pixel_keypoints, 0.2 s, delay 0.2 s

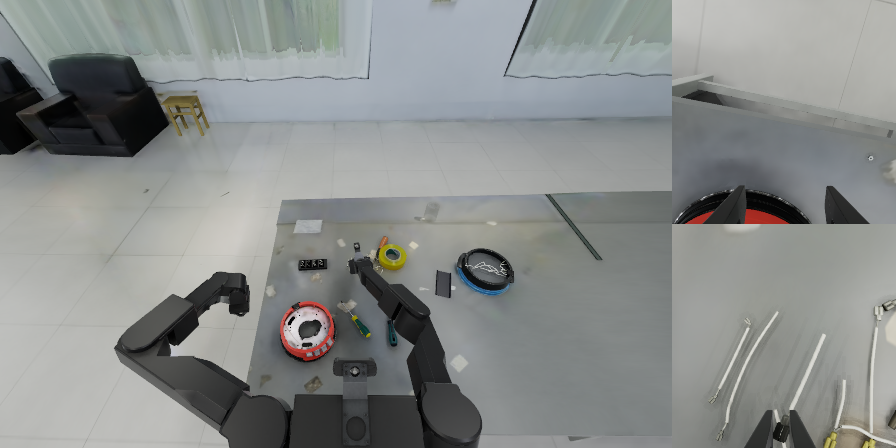R 103 195 1340, -10 5 99, 98 -17 10, 8. L -363 329 1044, -15 71 69, -19 -70 68, 39. Camera 1158, -2 -69 -72

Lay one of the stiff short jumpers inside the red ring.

R517578430509576433512574434 L403603500407615504406640496
